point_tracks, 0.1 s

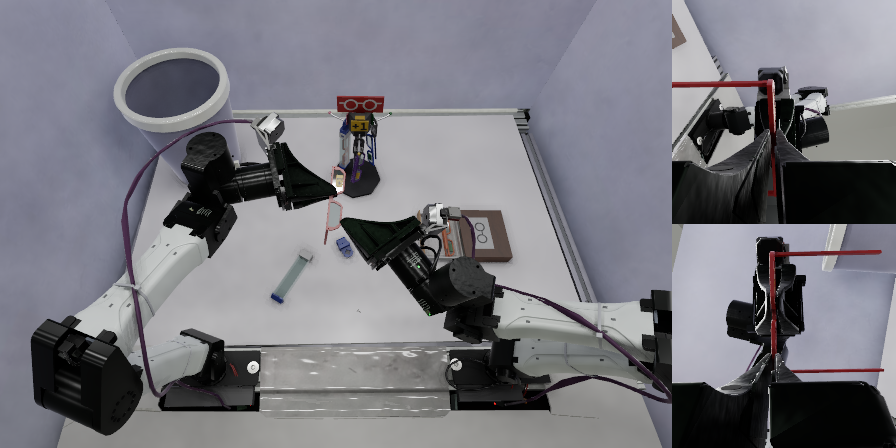R 24 -4 595, -60 -78 19, -7 29 96, 3. L -11 -60 610, 97 -20 13, 7 -29 -96, 5. Camera 851, 0 -49 -87
0: (396.3, 281.0, 0.573)
1: (351.1, 219.8, 0.585)
2: (349.6, 223.8, 0.606)
10: (258.2, 202.1, 0.594)
11: (329.9, 185.7, 0.598)
12: (329.1, 191.3, 0.622)

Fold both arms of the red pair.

0: (396.6, 280.9, 0.572)
1: (351.0, 220.1, 0.585)
2: (349.7, 223.7, 0.604)
10: (258.4, 202.0, 0.596)
11: (330.2, 183.3, 0.590)
12: (328.9, 193.2, 0.632)
